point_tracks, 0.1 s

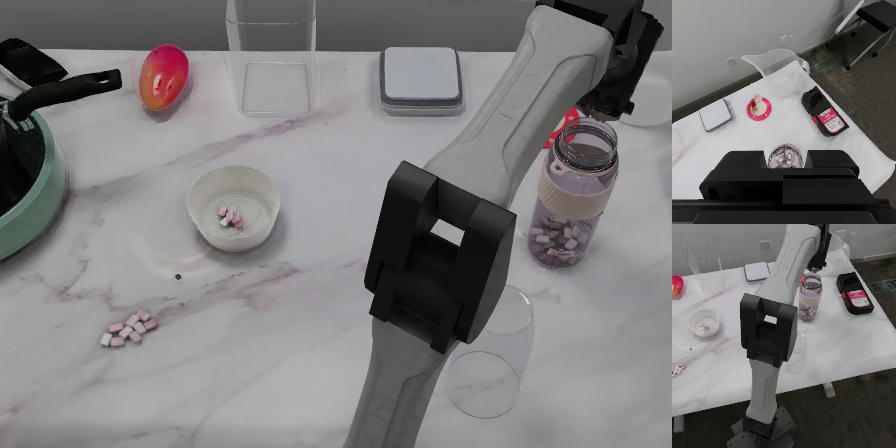R 273 -118 981, 36 5 93, 84 41 -35, 13. Camera 941, 0 -62 -79
0: (583.4, 91.0, 0.869)
1: (581.2, 106.6, 0.987)
2: (610.6, 118.1, 0.976)

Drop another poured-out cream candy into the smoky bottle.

0: (581.2, 96.7, 0.882)
1: (584.1, 115.8, 0.998)
2: (601.5, 123.3, 0.991)
